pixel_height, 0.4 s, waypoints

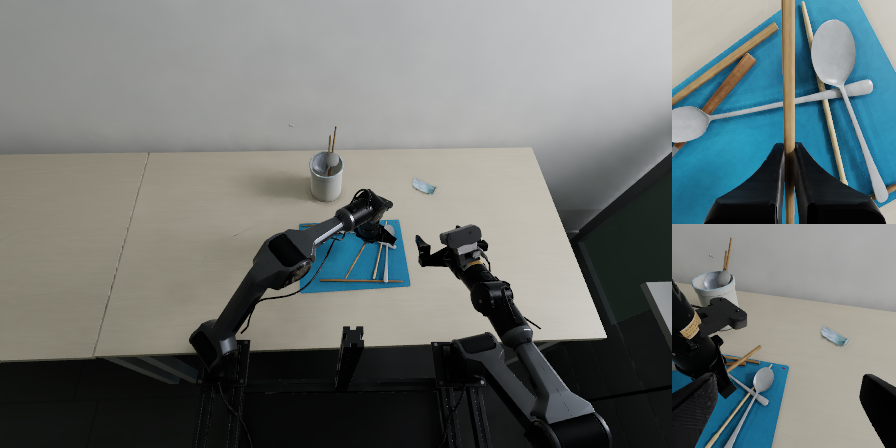R 272 801 440, -23 44 87, 97 -1 26, 100. L 118 979 527, 8 99 13, 87 -1 -48, 6. Camera 1046, 2 86 51, 100 -2 0

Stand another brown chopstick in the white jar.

R439236245500500500501 L368236080500500500494
